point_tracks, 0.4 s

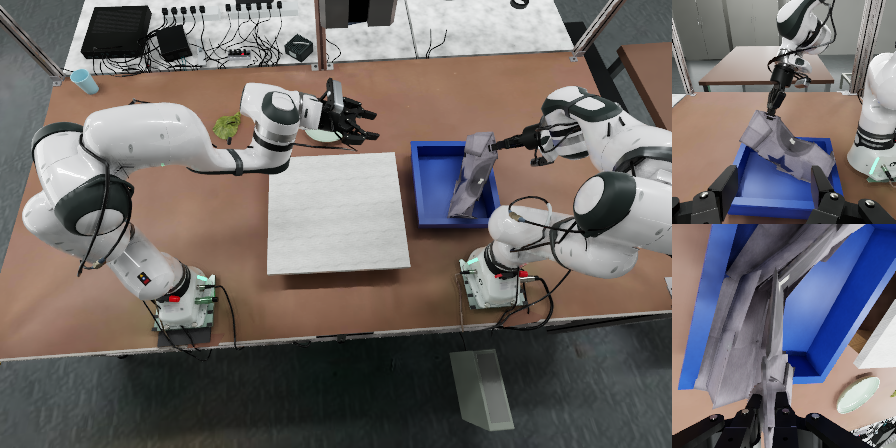R 538 -261 1171, -55 5 84, -81 22 -54, 12. L 106 -270 950, 93 9 36, 6 93 -37, 64. Camera 1193, 0 -38 -93
0: (529.6, 138.2, 1.071)
1: (496.4, 146.9, 1.180)
2: (491.1, 147.9, 1.163)
10: (333.9, 117.8, 0.906)
11: (375.8, 139.1, 0.934)
12: (372.7, 114.2, 0.966)

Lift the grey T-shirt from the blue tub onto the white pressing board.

0: (526.5, 131.7, 1.034)
1: (493.7, 141.6, 1.144)
2: (489.8, 142.3, 1.135)
10: (333.9, 117.7, 0.906)
11: (375.8, 139.1, 0.934)
12: (372.7, 114.1, 0.966)
